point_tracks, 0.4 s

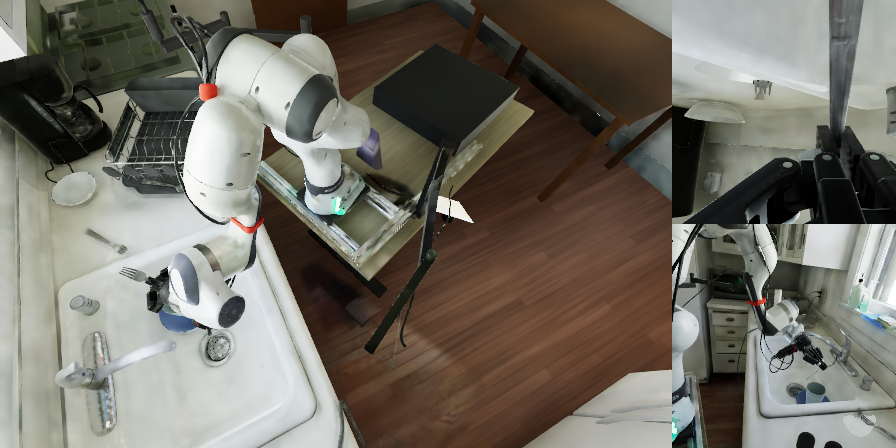R -489 155 844, -81 -7 58, -35 86 -38, 9. Camera 904, 0 -48 -87
0: (175.8, 290.8, 0.774)
1: (155.7, 276.9, 0.849)
2: (149.5, 287.1, 0.838)

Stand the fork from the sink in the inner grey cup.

0: (171.3, 297.0, 0.785)
1: (145.6, 281.0, 0.846)
2: (141.2, 288.0, 0.839)
